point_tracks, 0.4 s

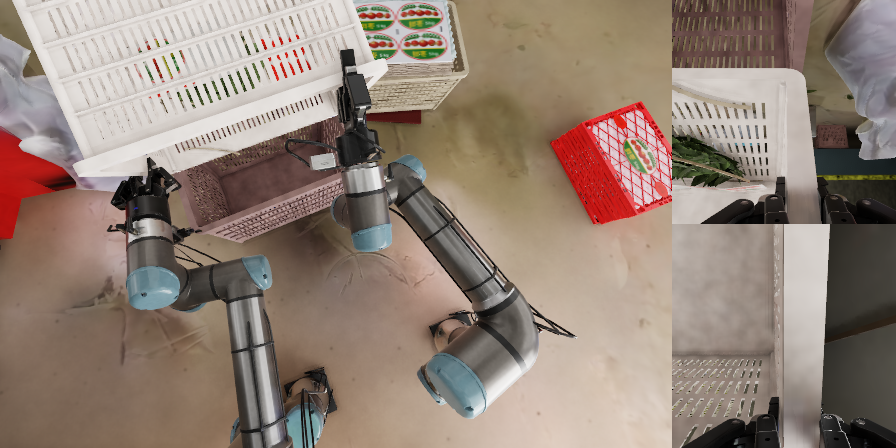R 16 -268 481, -17 -96 -21, 18 18 -97, 28. L -424 -126 644, -37 -79 48, -92 38 -10, 27. Camera 1186, 2 -21 -98
0: (356.5, 136.3, 0.506)
1: (342.5, 66.8, 0.504)
2: (348.7, 56.3, 0.458)
10: (148.2, 208.7, 0.587)
11: (134.2, 170.9, 0.642)
12: (155.1, 163.3, 0.647)

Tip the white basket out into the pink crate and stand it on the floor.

0: (355.3, 152.7, 0.547)
1: (346.9, 82.8, 0.508)
2: (350.2, 81.9, 0.490)
10: (154.1, 205.9, 0.616)
11: (138.1, 161.6, 0.649)
12: (147.1, 158.4, 0.651)
